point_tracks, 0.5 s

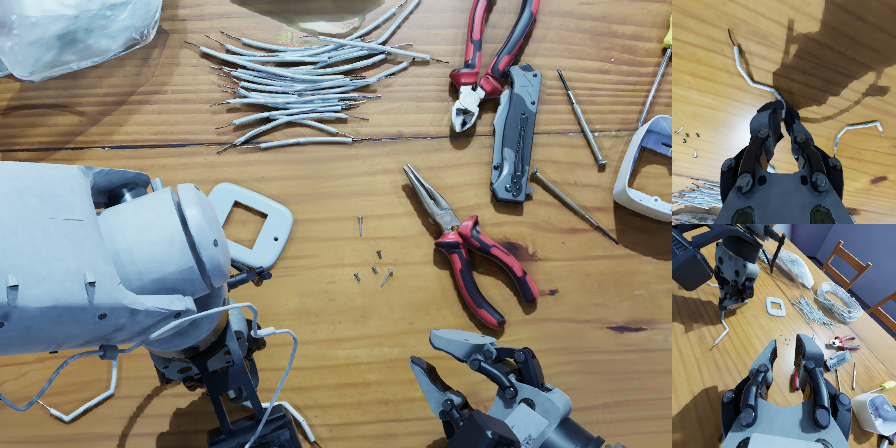R 75 100 784, -73 -58 36, 53 -81 -23, 24. L -98 135 872, 12 47 87, -93 37 -7, 2. Camera 902, 0 -19 -98
0: (553.3, 451.6, 0.741)
1: (415.2, 372.0, 0.789)
2: (446.1, 328.5, 0.779)
10: (190.3, 325.9, 0.767)
11: (212.8, 382.6, 0.871)
12: (236.1, 373.1, 0.873)

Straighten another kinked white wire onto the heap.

0: (550.2, 450.7, 0.742)
1: (412.0, 371.8, 0.790)
2: (443.7, 327.2, 0.780)
10: (187.6, 318.2, 0.755)
11: (213.7, 377.3, 0.859)
12: (235.2, 368.3, 0.860)
